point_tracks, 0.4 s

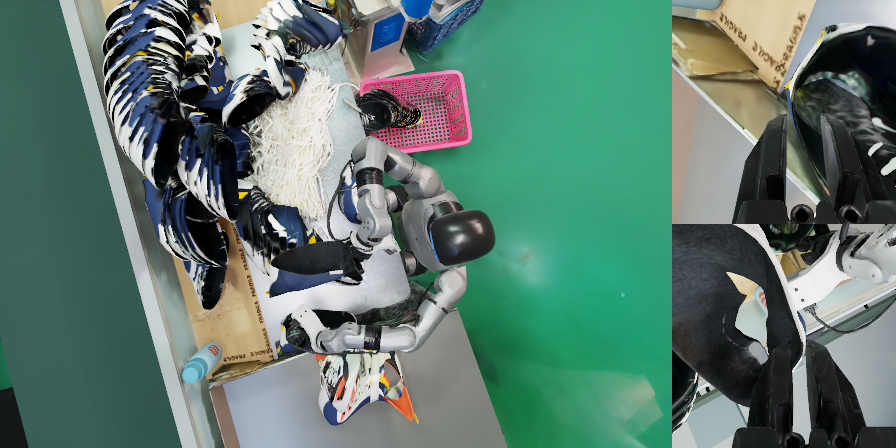R 21 110 984, -39 64 66, 36 77 -53, 8. L -111 334 1176, -63 18 75, 57 -55 61, 20. Camera 1322, 0 -4 -100
0: (366.3, 238.8, 0.904)
1: (342.4, 264.1, 0.991)
2: (346.6, 273.7, 0.976)
10: (322.9, 339.7, 1.085)
11: (302.3, 333.3, 1.188)
12: (293.7, 343.0, 1.164)

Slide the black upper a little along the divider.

0: (366.4, 238.8, 0.904)
1: (343.1, 265.5, 0.989)
2: (346.1, 272.3, 0.978)
10: (322.9, 340.7, 1.082)
11: (301.9, 335.1, 1.184)
12: (293.6, 344.6, 1.160)
